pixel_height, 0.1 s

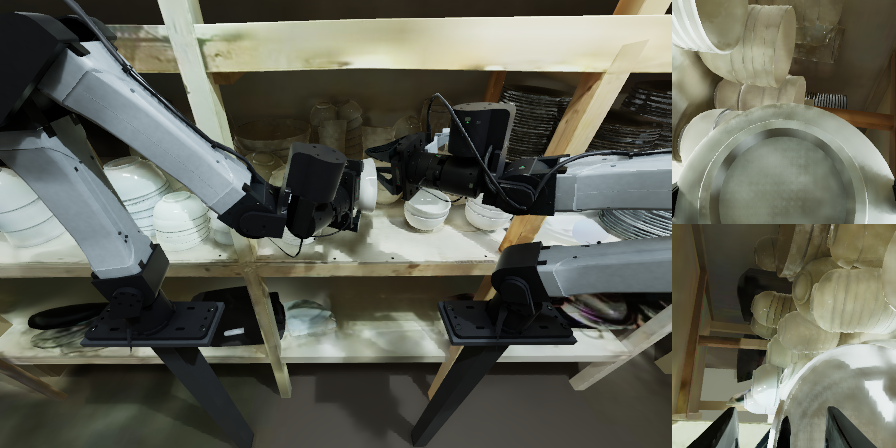R 75 203 463, -71 15 69, 24 97 3, 39. L 43 253 449, 49 19 85, 2 -98 21, 86. Camera 427, 0 61 79, 100 -1 0

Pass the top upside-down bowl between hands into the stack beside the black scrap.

R373160225499501501501 L357186176500500499474
